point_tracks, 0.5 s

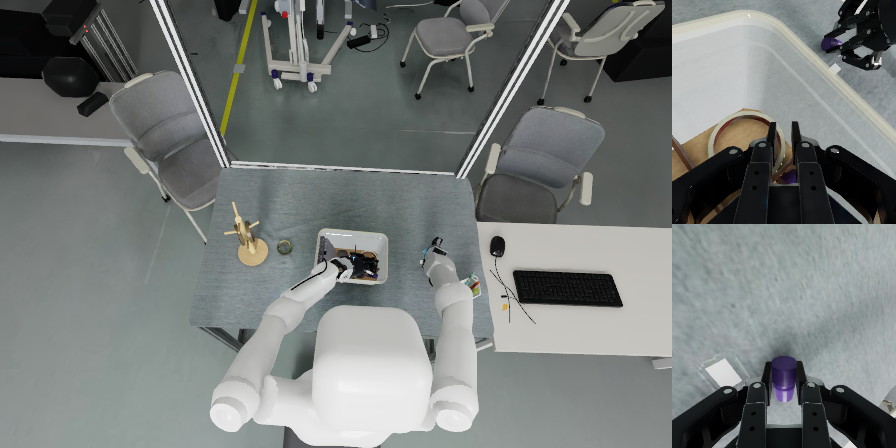R 386 112 1396, 16 -3 99, 42 -90 -10, 25. L 146 143 1313, 67 -6 74, 66 51 -55, 17. Camera 1291, 2 -48 -88
0: (433.5, 254.8, 1.277)
1: (427.5, 256.2, 1.398)
2: (432.4, 246.4, 1.394)
10: (354.5, 265.7, 1.224)
11: (377.3, 263.9, 1.303)
12: (370.5, 258.4, 1.324)

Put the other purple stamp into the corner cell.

0: (433.5, 254.5, 1.271)
1: (428.2, 254.3, 1.391)
2: (431.4, 247.9, 1.388)
10: (351.8, 262.2, 1.180)
11: (375.6, 260.4, 1.259)
12: (368.6, 254.9, 1.279)
